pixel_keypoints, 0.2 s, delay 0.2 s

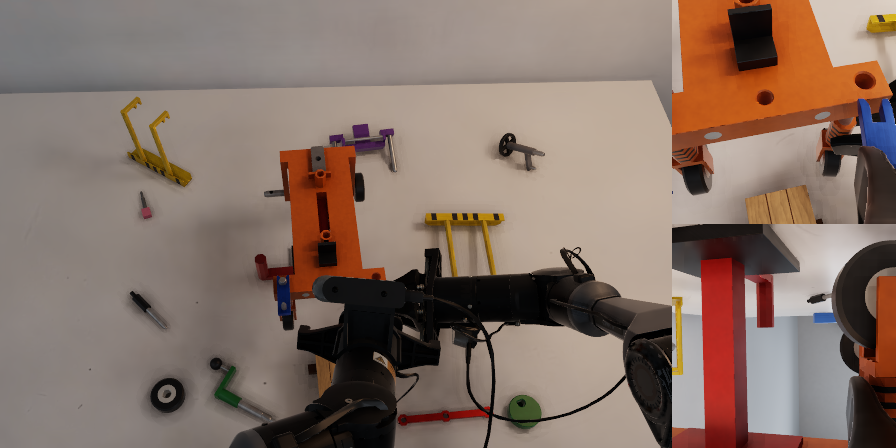R 54 103 796, -93 8 36, -14 82 -55, 16. L 40 103 687, 10 -27 96, 99 10 -7, 14. Camera 813, 0 -54 -84

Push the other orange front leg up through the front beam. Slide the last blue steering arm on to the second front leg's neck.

R634612497543606493541626504 L530715500544637501526634499
